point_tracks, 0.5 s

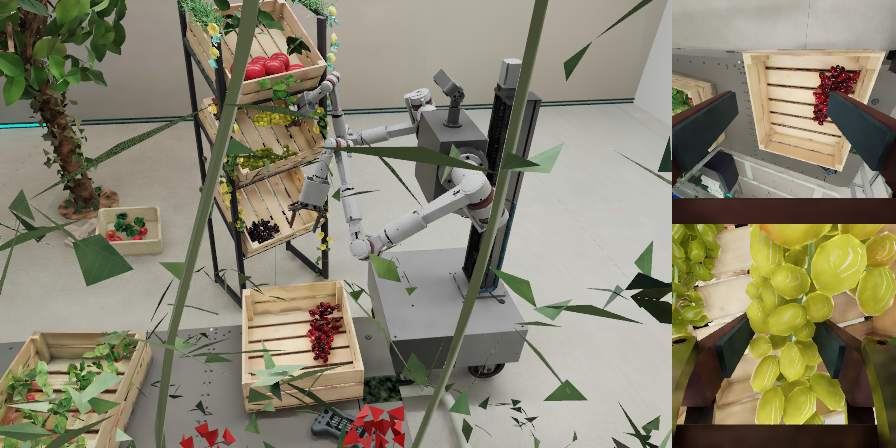R -216 -470 2286, -57 26 78, -23 -96 15, 51. L -118 19 1762, -31 86 40, 94 21 28, 76. Camera 1419, 0 -83 -56
0: (301.7, 108.2, 2.192)
1: (289.7, 127.2, 2.281)
2: (286.4, 112.7, 2.291)
10: (312.2, 198.9, 1.714)
11: (315.2, 232.2, 1.775)
12: (288.7, 226.4, 1.748)

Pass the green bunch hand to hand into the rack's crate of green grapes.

0: (300.5, 124.8, 2.271)
1: (288.0, 138.4, 2.362)
2: (286.7, 132.2, 2.367)
10: (312.4, 199.0, 1.718)
11: (315.7, 232.3, 1.779)
12: (288.8, 226.4, 1.752)
